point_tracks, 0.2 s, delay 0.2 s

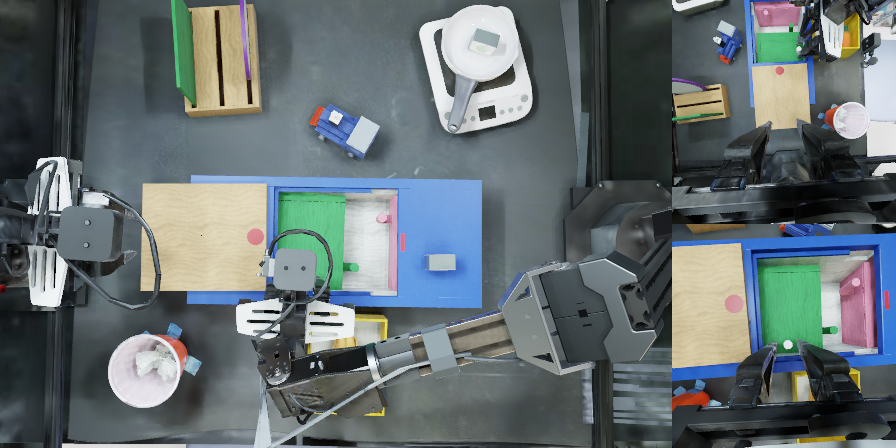R -50 82 760, 1 -45 89, 100 4 0, 30. L -246 14 622, 48 6 88, -2 100 -5, 35. Camera 848, 1 -6 -100
0: (294.3, 334.4, 0.653)
1: (284.1, 280.3, 0.760)
2: (318.6, 281.7, 0.760)
10: (26.2, 230.7, 0.516)
11: (126.1, 258.9, 0.620)
12: (128.2, 212.5, 0.623)

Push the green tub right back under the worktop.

0: (308.5, 332.3, 0.620)
1: (288.2, 279.8, 0.726)
2: (323.5, 274.6, 0.727)
10: (36.2, 231.1, 0.522)
11: (131.5, 258.2, 0.627)
12: (133.5, 213.0, 0.630)
